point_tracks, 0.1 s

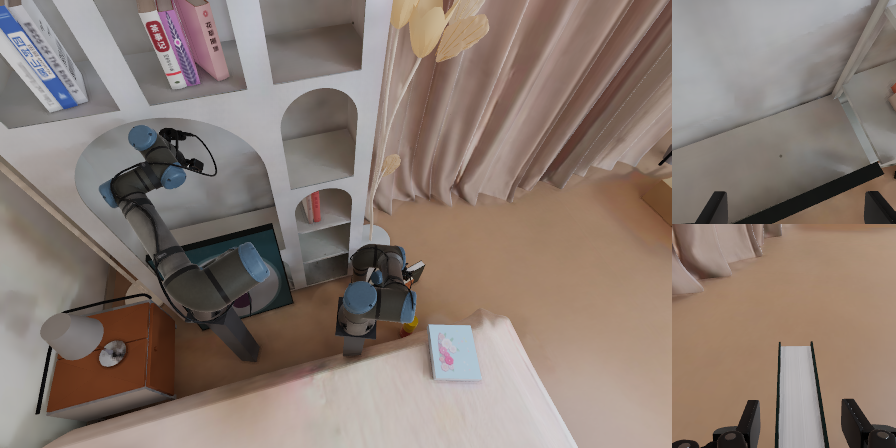R 459 276 2086, 76 -9 64, 50 71 -50, 56. L -560 -207 1277, 3 13 99, 100 6 -4, 88. Camera 2142, 0 -57 -82
0: (397.2, 271.6, 2.009)
1: (405.8, 263.5, 2.105)
2: (413.3, 272.9, 2.067)
10: (173.4, 159.7, 1.158)
11: (203.4, 170.4, 1.275)
12: (175.8, 169.0, 1.279)

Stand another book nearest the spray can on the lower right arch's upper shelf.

0: (397.4, 272.3, 2.017)
1: (406.0, 264.2, 2.114)
2: (413.5, 273.6, 2.075)
